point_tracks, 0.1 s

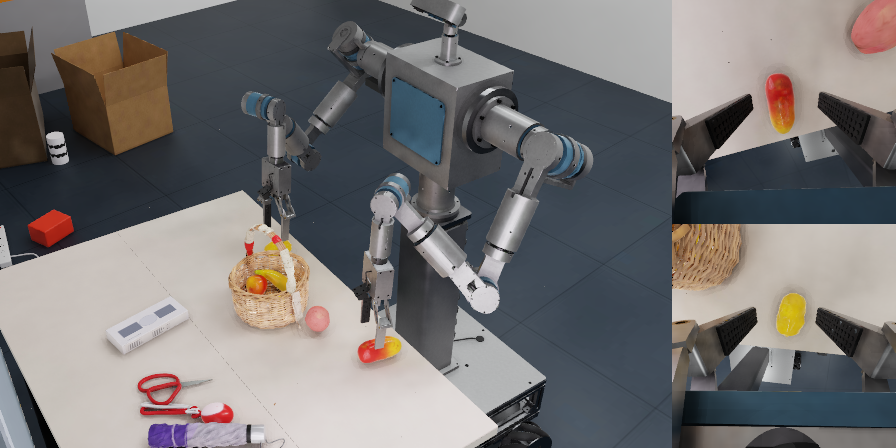R -166 25 2071, -4 88 47, -62 -39 68, 76. L 84 258 1755, -5 84 54, -31 -53 79, 84. Camera 1275, 0 -83 -56
0: (276.2, 193.7, 2.015)
1: (285.8, 240.0, 2.038)
2: (266.4, 226.1, 2.104)
10: (375.8, 294.0, 1.690)
11: (364.2, 320.4, 1.796)
12: (379.8, 349.0, 1.714)

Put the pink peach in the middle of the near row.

0: (277.9, 181.6, 1.997)
1: (287.2, 229.2, 2.008)
2: (265.2, 218.0, 2.073)
10: (364.1, 280.8, 1.696)
11: (351.4, 304.5, 1.807)
12: (359.5, 335.7, 1.723)
